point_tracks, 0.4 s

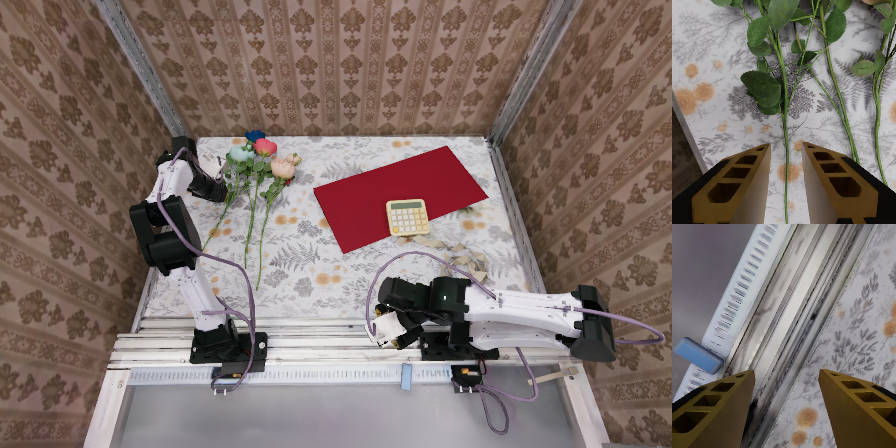R 131 261 842, -35 52 77, -46 -82 34, 58. L -371 -91 1051, 10 21 97, 95 26 -15, 25. Camera 948, -2 -51 -86
0: (413.6, 312.6, 0.749)
1: (396.3, 342.6, 0.829)
2: (380.3, 313.8, 0.856)
10: (198.0, 182.2, 0.934)
11: (223.8, 196.5, 1.047)
12: (210.7, 193.0, 1.054)

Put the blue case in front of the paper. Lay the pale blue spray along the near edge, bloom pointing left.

0: (416.2, 344.3, 0.717)
1: (418.0, 364.8, 0.808)
2: (388.3, 349.3, 0.824)
10: (197.0, 181.6, 0.933)
11: (223.7, 196.4, 1.045)
12: (210.8, 192.9, 1.053)
